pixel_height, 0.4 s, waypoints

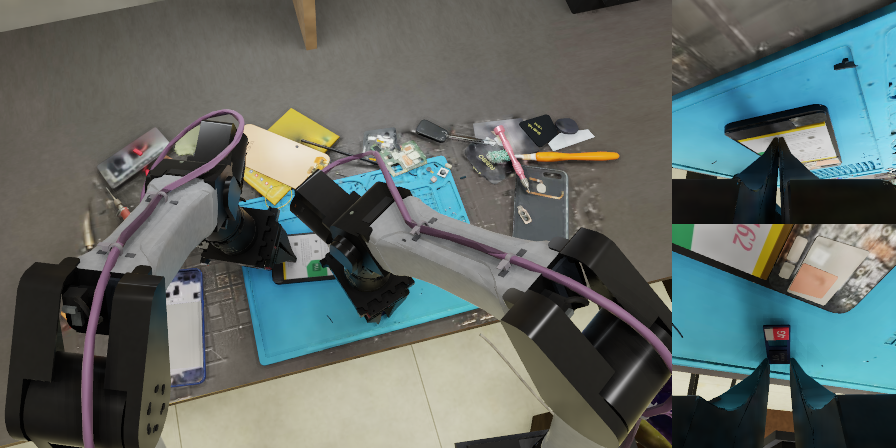R 58 793 180, 1 100 0, 85 -1 53, 15. L -71 789 255, 23 97 3, 21 -8 97, 0. Camera 809, 0 93 36, 100 0 0

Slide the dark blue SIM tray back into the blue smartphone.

R377308023502500502494 L282263006497500504500
